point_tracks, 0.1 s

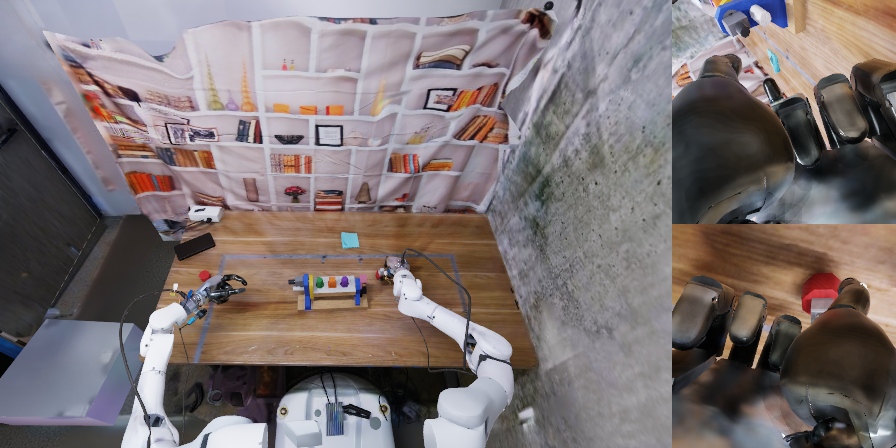R 206 211 1437, -46 38 80, -43 70 -57, 60, tips 37 -132 242, 39 -204 241, 36 -146 143, 59 -145 137, 72 -151 119. L -333 228 1219, 97 14 18, -13 -30 95, 29, tips -44 154 224, -43 194 222, -21 159 126, 2 160 127, 18 171 111. Camera 1289, 2 -62 -78
0: (401.7, 265.5, 1.341)
1: (387.6, 266.3, 1.460)
2: (381.1, 280.9, 1.414)
3: (0.037, -0.132, 0.242)
4: (0.039, -0.204, 0.241)
5: (0.036, -0.146, 0.143)
6: (0.059, -0.145, 0.137)
7: (0.072, -0.151, 0.119)
10: (209.2, 283.6, 1.197)
11: (244.7, 284.1, 1.242)
12: (242.9, 290.5, 1.196)
13: (-0.044, 0.154, 0.224)
14: (-0.043, 0.194, 0.222)
15: (-0.021, 0.159, 0.126)
16: (0.002, 0.160, 0.127)
17: (0.018, 0.171, 0.111)

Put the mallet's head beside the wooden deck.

0: (400.3, 266.5, 1.349)
1: (386.6, 266.9, 1.469)
2: (379.8, 282.0, 1.422)
10: (209.2, 283.6, 1.197)
11: (244.7, 284.0, 1.243)
12: (242.9, 290.6, 1.195)
14: (-0.043, 0.193, 0.222)
